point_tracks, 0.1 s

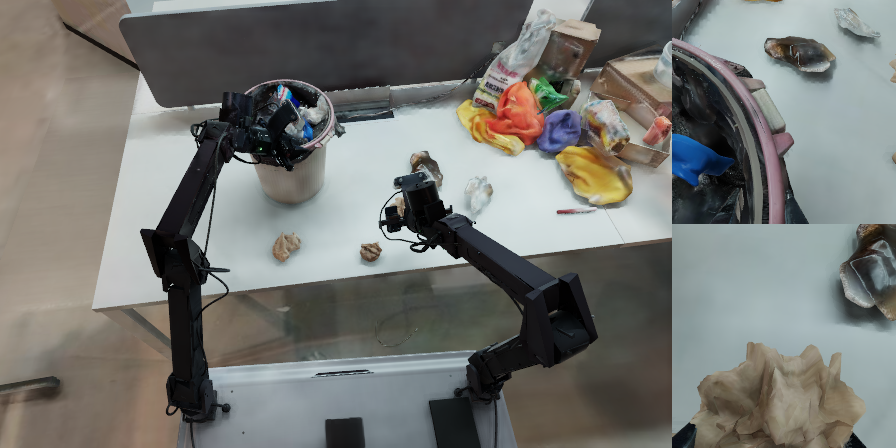R 171 -29 990, -13 -20 97, 98 -17 10, 61. L -80 -180 951, 75 -3 66, 46 74 -49, 20. Camera 957, -1 -54 -84
0: (422.5, 221.3, 0.873)
1: (390.0, 214.8, 0.986)
2: (421.7, 209.3, 0.994)
10: (257.4, 142.0, 0.871)
11: (305.7, 153.1, 0.941)
12: (298.6, 142.1, 0.960)

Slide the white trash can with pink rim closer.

0: (430.9, 222.2, 0.843)
1: (400.4, 215.7, 0.954)
2: (415.8, 211.0, 0.961)
10: (265.0, 147.0, 0.866)
11: (311.4, 156.0, 0.939)
12: (307.9, 150.5, 0.950)
